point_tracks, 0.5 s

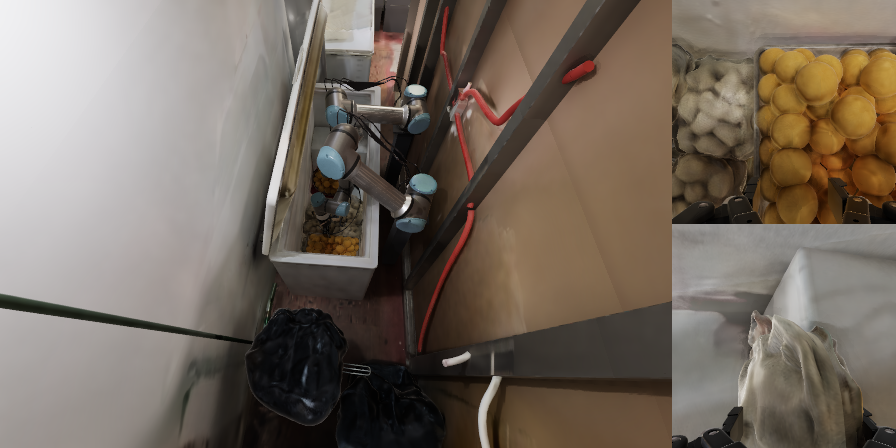R 40 -531 2012, 33 -65 68, -11 69 72, 87. L -41 49 1656, 16 57 81, -8 82 -56, 59. Camera 1851, 0 -45 -89
0: (336.0, 158.1, 1.931)
1: (342.5, 143.1, 1.974)
2: (340.6, 156.2, 2.051)
10: (325.1, 220.5, 1.559)
11: (328.4, 238.0, 1.633)
12: (329.6, 226.8, 1.678)

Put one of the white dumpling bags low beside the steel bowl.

0: (336.6, 157.4, 1.938)
1: (342.9, 143.2, 1.985)
2: (341.4, 154.8, 2.053)
